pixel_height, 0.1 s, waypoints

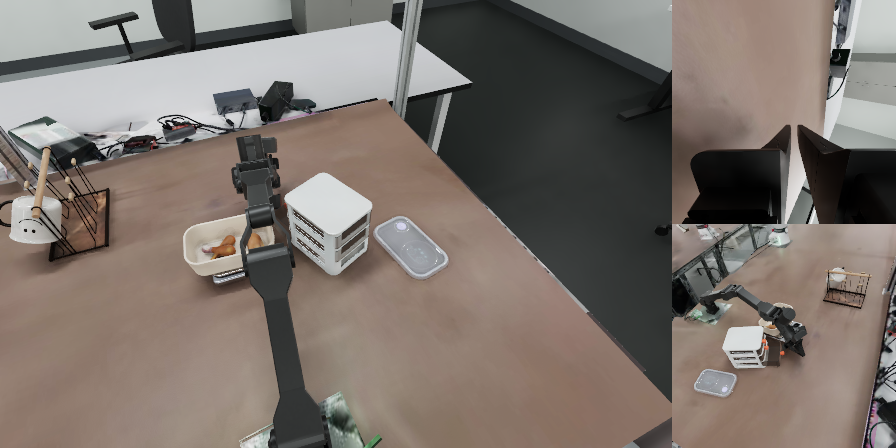R -176 668 803, 6 54 84, -4 -84 54, 7. Camera 736, 0 74 67, 100 0 0

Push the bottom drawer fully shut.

R280177060496502497499
